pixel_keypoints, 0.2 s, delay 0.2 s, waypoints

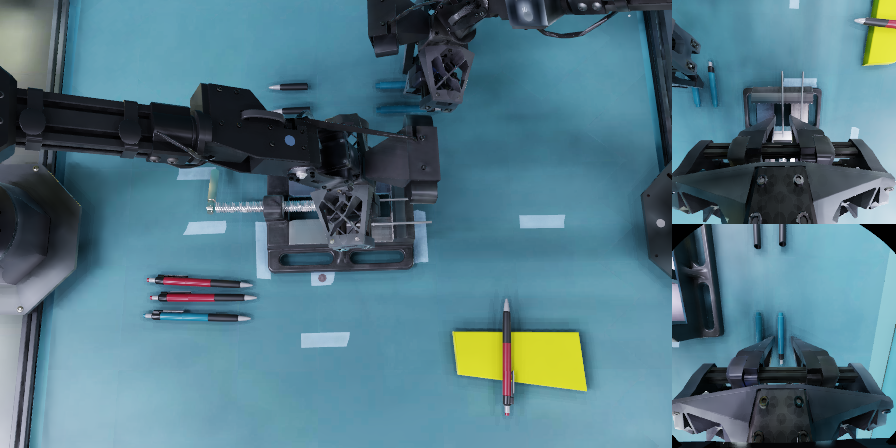R 105 -203 825, -31 22 93, -3 -98 22, 26. L 43 -31 745, 38 19 90, 3 98 -22, 21. Camera 782, -4 -22 -98

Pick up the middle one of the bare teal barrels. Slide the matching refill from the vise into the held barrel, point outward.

R616221502575311501574262502 L497425504533491503531438505
